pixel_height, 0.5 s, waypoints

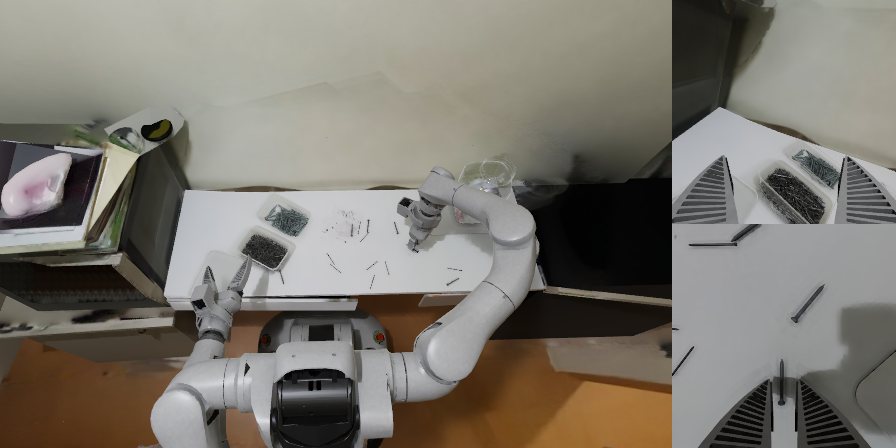R 290 1231 613, 1 100 0, 65 0 76, 25. L -297 1054 457, -3 33 94, 94 -30 14, 119. Camera 1258, 1 87 49, 100 -1 0

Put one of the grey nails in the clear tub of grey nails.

R413247015501501501492 L229265203500500500499
